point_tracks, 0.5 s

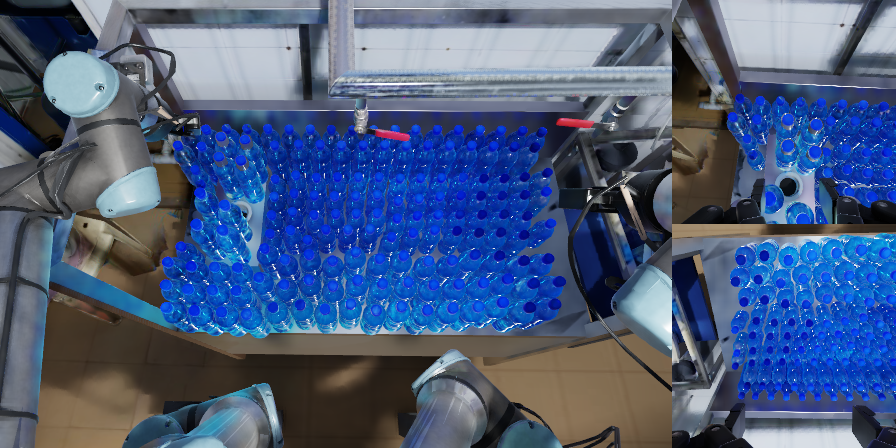R 390 -38 611, 4 -8 100, -100 -3 4, 88. L -306 -176 778, -1 -3 100, 100 -6 1, 48. Camera 1064, -1 -41 -91
0: (650.9, 200.9, 0.491)
1: (629.1, 200.0, 0.609)
2: (556.6, 198.2, 0.613)
10: (150.2, 119.2, 0.658)
11: (195.5, 132.3, 0.778)
12: (160.5, 134.2, 0.777)

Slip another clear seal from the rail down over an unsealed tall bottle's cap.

10: (-2.7, 110.9, 0.519)
11: (84.0, 129.9, 0.638)
12: (43.0, 128.3, 0.640)
